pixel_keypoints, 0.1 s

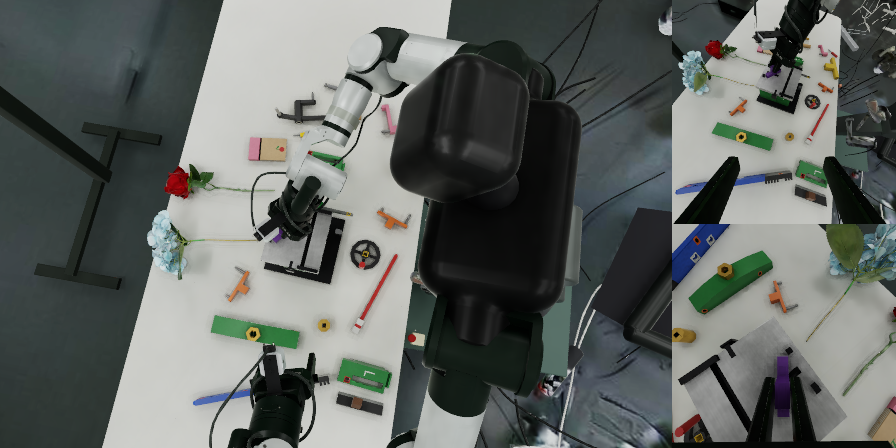R -135 15 1129, -38 51 77, -67 -73 15, 14. L -97 281 888, 5 -48 88, 99 -12 -12, 88. Camera 1250, 0 -22 -97

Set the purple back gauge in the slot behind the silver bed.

R459467502451513502445506500
